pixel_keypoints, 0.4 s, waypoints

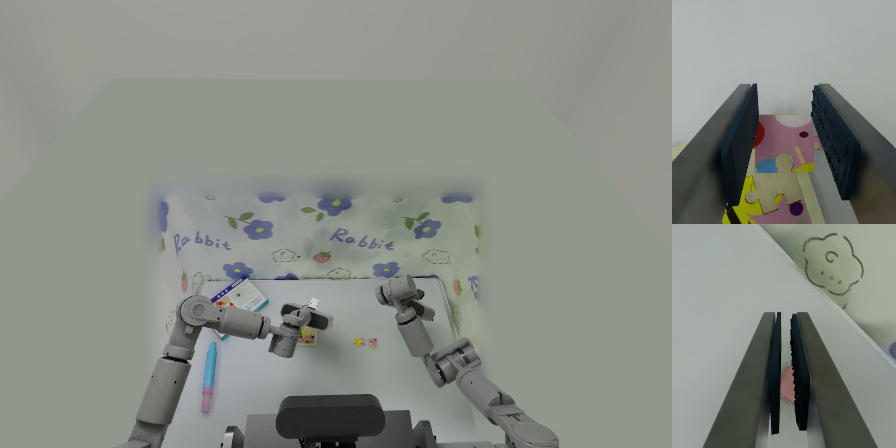R 317 305 1266, 57 31 76, 68 34 -65, 4. L -72 330 1294, 16 19 97, 94 26 -20, 27. Camera 1239, 2 -68 -74

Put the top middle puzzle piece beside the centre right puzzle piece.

R574619500586625497589628503 L477631490491633488482628489
